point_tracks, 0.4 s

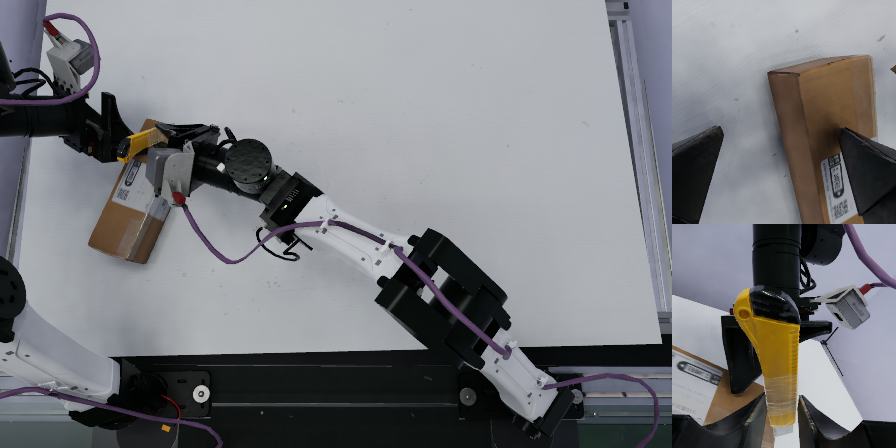R -264 -130 640, -95 -32 1, 29 -86 -41, 22. L -354 -149 719, 58 -23 78, 79 40 -47, 95. Camera 749, 0 -19 -98
0: (234.5, 162.7, 0.638)
1: (156.6, 150.1, 0.648)
2: (160.0, 123.2, 0.631)
10: (44.8, 140.6, 0.625)
11: (144.3, 145.9, 0.693)
12: (106.0, 124.7, 0.746)

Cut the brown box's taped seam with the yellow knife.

0: (236.6, 165.2, 0.647)
1: (160.1, 149.4, 0.655)
2: (162.6, 130.0, 0.642)
10: (51.4, 150.6, 0.642)
11: (147.4, 159.4, 0.713)
12: (109.6, 140.4, 0.767)
